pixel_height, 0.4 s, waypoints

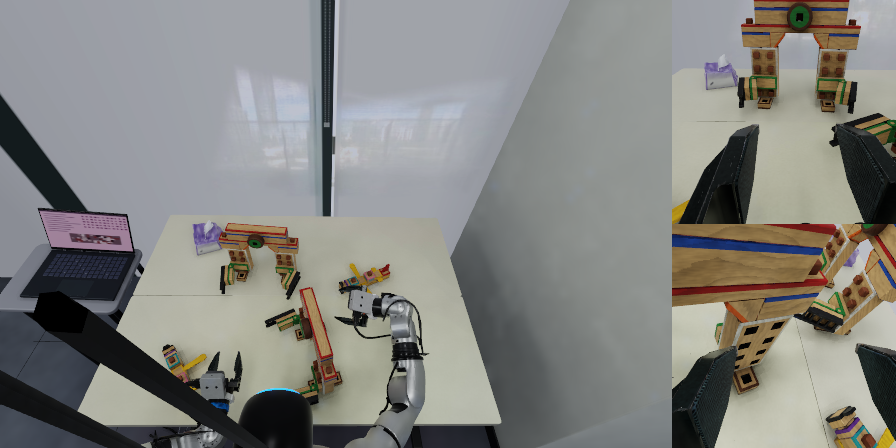R 32 797 446, -86 41 31, 15 -38 91, 69. L -252 832 315, -3 2 100, 100 0 3, 46. Camera 1000, 2 73 68, 100 -2 0

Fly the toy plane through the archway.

R341304202500500500501 L200391102471449490499
